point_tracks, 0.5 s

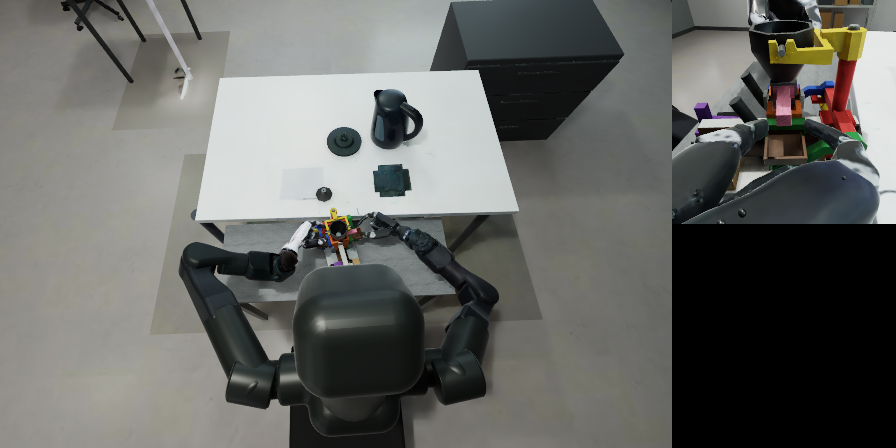R 91 17 1110, -93 33 15, -24 -88 41, 29, tips -1 99 167, -3 151 182, -10 98 117, -31 99 119, -48 100 120. L -36 34 1079, 84 15 53, -13 -88 46, 38, tips -7 109 158, -6 170 168, 8 110 110, 33 113 109, 41 114 111. Camera 1092, -2 -40 -92
0: (393.1, 217.9, 1.091)
1: (363.0, 235.0, 1.099)
2: (359.3, 222.8, 1.120)
3: (-0.001, 0.099, 0.167)
4: (-0.003, 0.151, 0.182)
5: (-0.010, 0.098, 0.117)
6: (-0.031, 0.099, 0.119)
7: (-0.048, 0.100, 0.120)
10: (294.7, 229.1, 1.015)
11: (324.8, 226.6, 1.092)
12: (326.8, 241.3, 1.066)
13: (-0.007, 0.109, 0.158)
14: (-0.006, 0.170, 0.168)
15: (0.008, 0.110, 0.110)
16: (0.033, 0.113, 0.109)
17: (0.041, 0.114, 0.111)

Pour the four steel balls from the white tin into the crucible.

0: (393.5, 217.6, 1.090)
1: (363.5, 235.5, 1.096)
2: (359.3, 221.7, 1.119)
3: (-0.001, 0.100, 0.166)
4: (-0.003, 0.150, 0.182)
10: (290.6, 228.4, 1.008)
11: (321.2, 225.3, 1.086)
12: (323.1, 241.6, 1.056)
13: (-0.007, 0.110, 0.158)
